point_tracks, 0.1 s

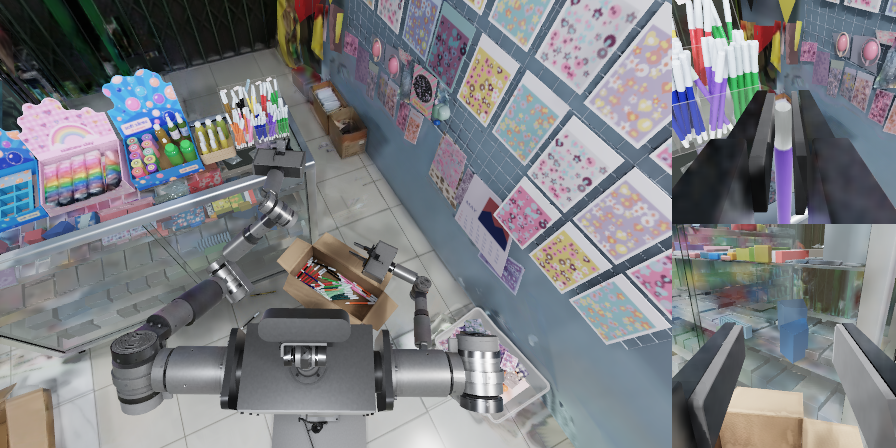R 74 100 1434, -88 -43 21, 48 -76 44, 35. L -164 -270 1181, 8 -71 70, 100 8 -4, 6. Camera 1101, 2 -48 -88
0: (381.6, 262.3, 1.409)
1: (351.4, 254.3, 1.422)
2: (357.6, 243.5, 1.446)
10: (279.5, 164.2, 1.097)
11: (290.4, 142.8, 1.180)
12: (282.7, 142.3, 1.181)

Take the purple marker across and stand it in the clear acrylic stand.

0: (381.5, 262.3, 1.409)
1: (351.4, 254.2, 1.422)
2: (357.5, 243.6, 1.446)
10: (272.4, 145.5, 1.076)
11: (277.0, 124.0, 1.158)
12: (270.8, 124.3, 1.157)
